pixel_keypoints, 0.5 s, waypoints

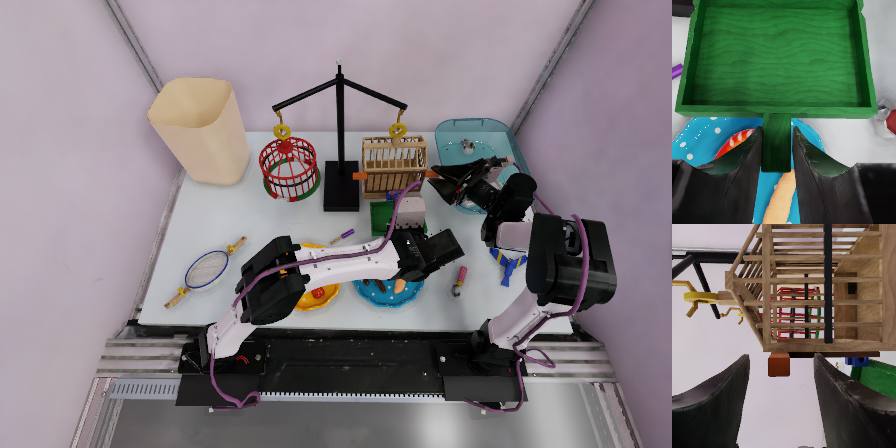R 251 -125 817, -65 -65 40, 4 49 87, 45. L 163 32 824, 3 -46 89, 100 -5 -6, 20. Camera 849, -3 -51 -86

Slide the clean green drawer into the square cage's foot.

R639470500603412496597439504 L570557507564516507556517504
